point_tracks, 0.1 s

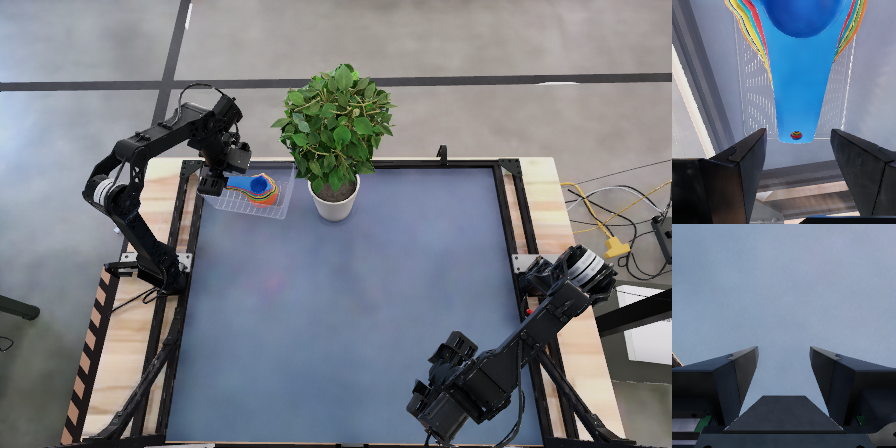R 190 314 865, -24 20 95, 59 -75 30, 46. L -296 -125 1093, 2 42 91, -18 89 -41, 45. Camera 1025, -1 -42 -91
0: (454.3, 380.8, 0.751)
1: (417.0, 384.8, 0.854)
2: (433.3, 358.1, 0.875)
10: (213.5, 151.7, 0.984)
11: (222.9, 187.9, 1.080)
12: (229.9, 167.6, 1.106)

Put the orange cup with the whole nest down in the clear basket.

0: (454.3, 380.8, 0.751)
1: (417.0, 384.8, 0.855)
2: (433.4, 358.1, 0.875)
10: (207.9, 141.8, 0.946)
11: (218.3, 180.3, 1.041)
12: (225.6, 159.1, 1.068)
